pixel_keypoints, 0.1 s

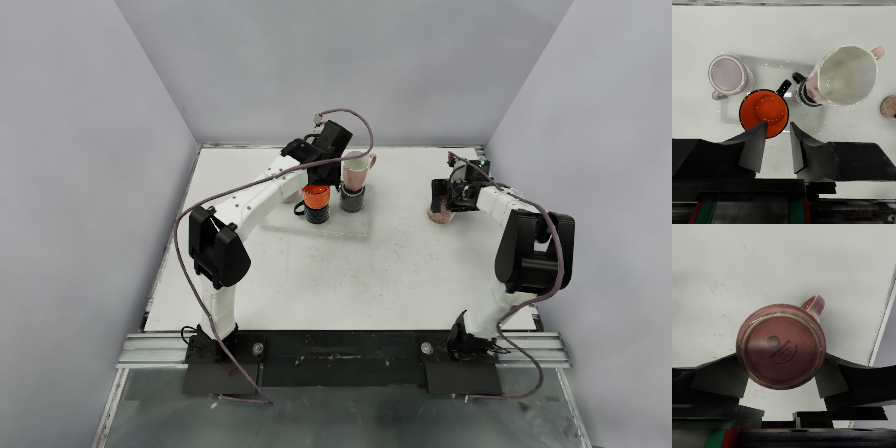R 363 -58 948, -4 -9 100, 100 -7 3, 83. L -33 -131 833, -1 -20 98, 100 1 1, 35. Camera 858, 0 -51 -86

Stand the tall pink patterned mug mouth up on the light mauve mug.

R631469481600469483625466483 L489433488501429489479429490
